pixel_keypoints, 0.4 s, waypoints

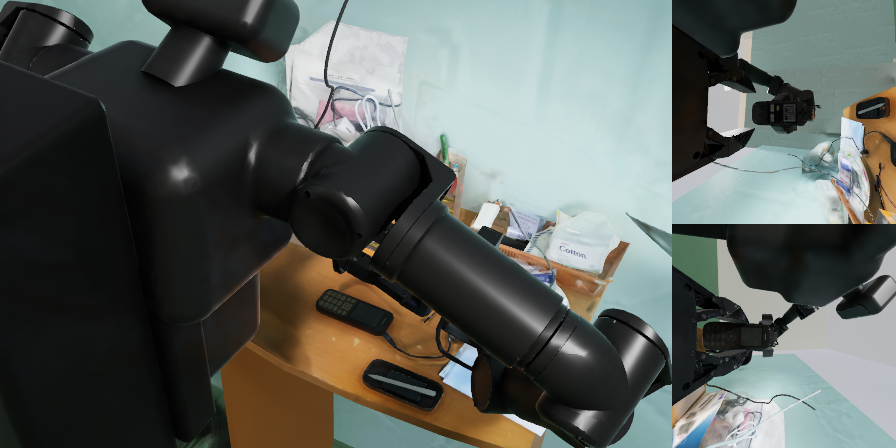R 14 12 1180, -84 -49 24, 51 -54 67, 50. L -19 -37 1159, 85 28 -45, 52 -56 64, 69. Camera 1035, 0 -76 -65

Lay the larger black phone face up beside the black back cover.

R571573515488555538508522530 L410419496498426498462479495
